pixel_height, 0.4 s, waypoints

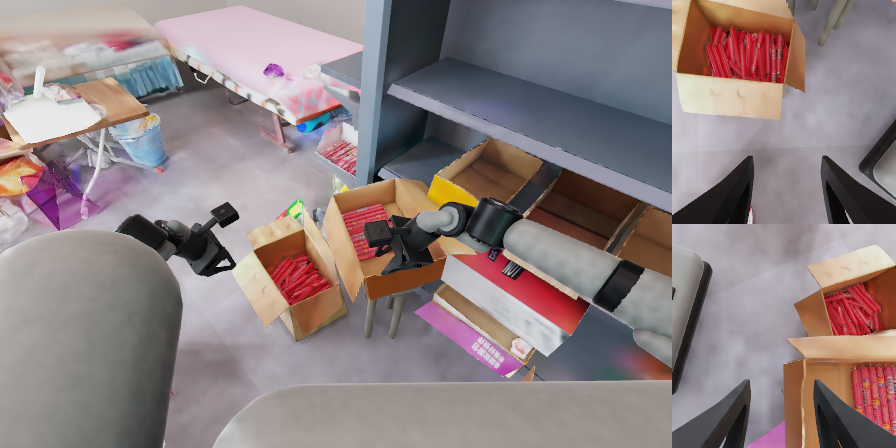R 95 546 414, -52 85 3, -24 -18 95, 40. L -248 591 458, 38 86 33, 65 0 -76, 42. Base. Camera 1217, 0 72 69, 100 0 0

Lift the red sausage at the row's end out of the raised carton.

R384263671500500500499 L226259626500500500499 B519495501
